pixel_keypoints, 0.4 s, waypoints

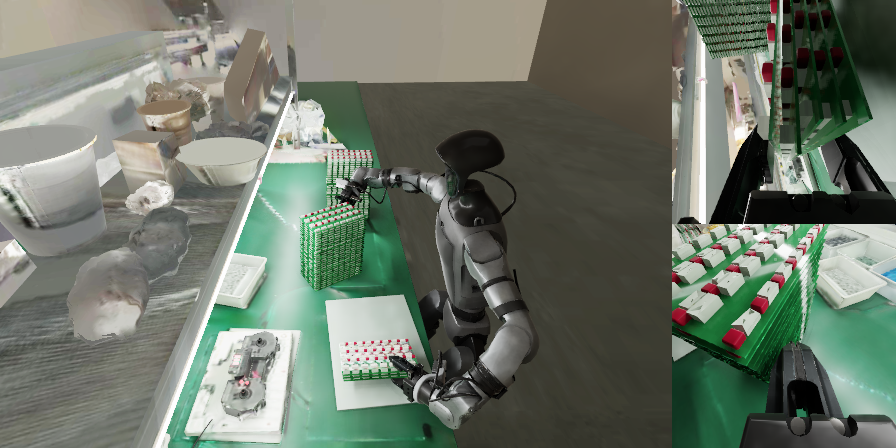R 6 -30 1270, -50 79 -35, -81 -29 51, 0. L 133 337 893, -59 -20 78, 5 96 28, 38. Camera 821, -1 -85 -53

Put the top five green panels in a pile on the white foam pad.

R519446500504488500499485500 L596757499556728498556703501
